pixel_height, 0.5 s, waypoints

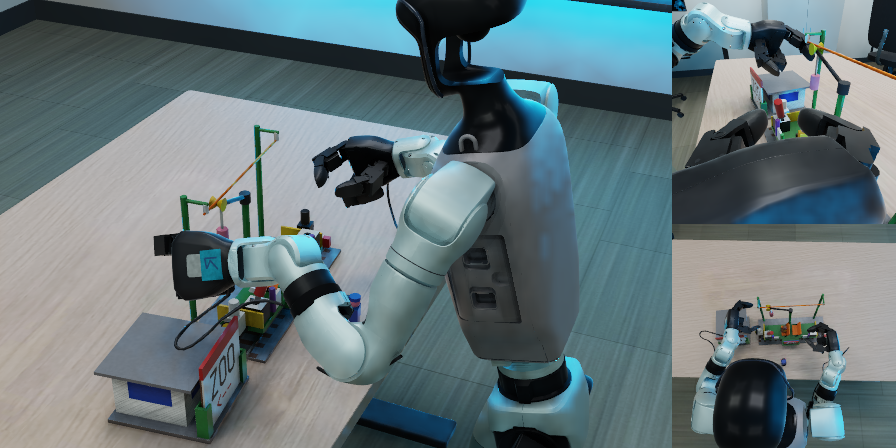R -10 680 1305, -63 16 -76, -77 -1 63, 27, tips -11 64 126, -11 99 124, -47 42 56. L -171 694 1146, -3 41 91, -99 -16 5, 78, tips 17 34 126, 18 124 132, 46 40 54. Camera 861, 0 50 87, 100 0 0

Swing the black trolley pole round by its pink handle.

R329185181500500500507t500501500i500499500m500500500 L235246157510496480504t500500500i500499500m500500500
